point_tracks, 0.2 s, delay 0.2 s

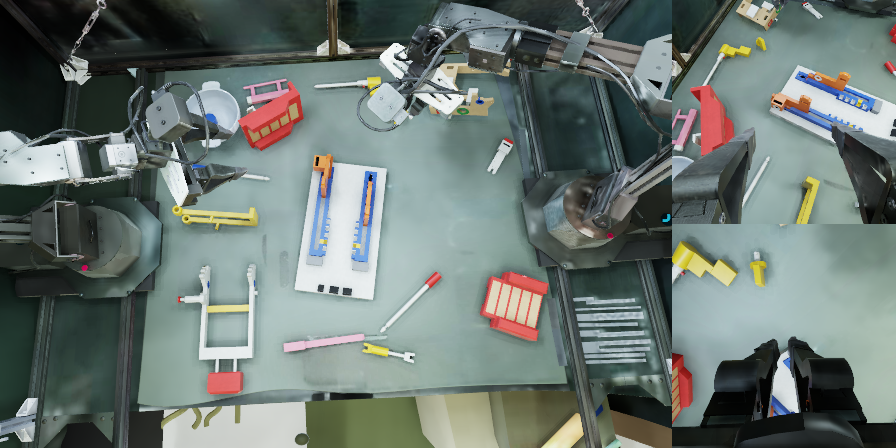R 138 -213 795, -7 29 95, 71 68 -16, 6. L -162 -112 674, 77 -17 62, 41 87 -26, 63. Camera 861, -1 -26 -97
0: (427.4, 68.7, 0.680)
1: (404.8, 105.3, 0.797)
2: (415.0, 114.1, 0.793)
10: (155.6, 158.9, 0.599)
11: (242.8, 174.9, 0.663)
12: (224.7, 131.6, 0.684)

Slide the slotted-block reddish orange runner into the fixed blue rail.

0: (391.4, 68.5, 0.696)
1: (373.9, 109.4, 0.810)
2: (385.5, 115.9, 0.806)
10: (155.5, 158.9, 0.599)
11: (242.8, 175.0, 0.663)
12: (224.7, 131.5, 0.684)
